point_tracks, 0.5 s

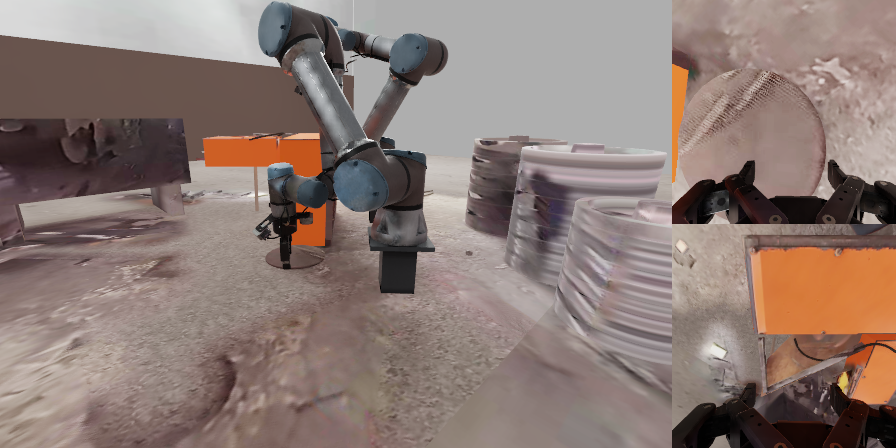R -168 -576 1460, -47 84 28, -5 29 -95, 88. L -159 123 1080, -1 90 43, 8 43 -90, 88. Camera 453, 0 -95 -30
0: (310.2, 67.6, 1.427)
1: (299.9, 94.8, 1.512)
2: (296.0, 92.8, 1.409)
10: (285.0, 228.7, 1.028)
11: (286.4, 270.8, 1.031)
12: (288.1, 253.2, 1.128)

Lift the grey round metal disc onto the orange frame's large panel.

10: (285.8, 229.5, 1.031)
11: (286.9, 271.4, 1.034)
12: (288.6, 253.9, 1.131)
